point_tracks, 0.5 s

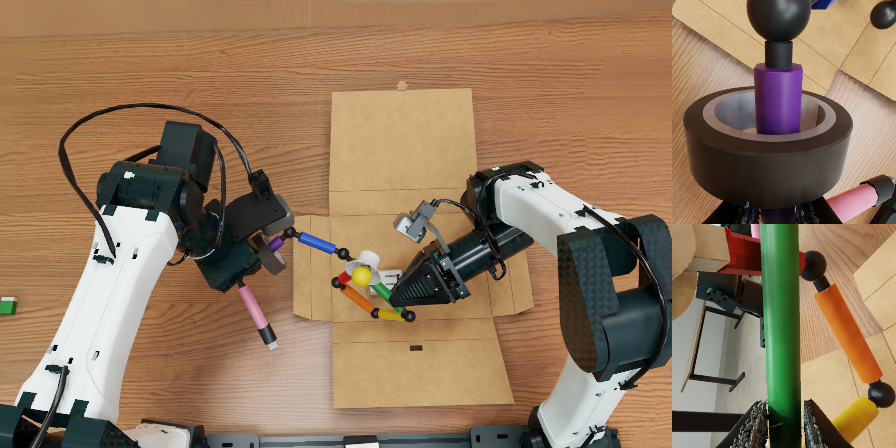R 86 101 787, -85 51 14, 6 -18 98, 13. L -116 52 761, 35 34 87, 54 69 -48, 14. Camera 895, -1 -36 -93
0: (474.4, 253.2, 0.771)
1: (398.5, 300.5, 0.771)
2: (397.3, 293.3, 0.803)
10: (198.8, 233.7, 0.656)
11: (255.3, 271.7, 0.753)
12: (243.5, 253.6, 0.769)

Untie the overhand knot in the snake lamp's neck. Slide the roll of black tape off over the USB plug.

0: (474.2, 248.1, 0.774)
1: (397.4, 292.0, 0.781)
2: (396.6, 287.7, 0.800)
10: (199.1, 229.5, 0.657)
11: (252.9, 264.2, 0.757)
12: (245.9, 253.5, 0.767)
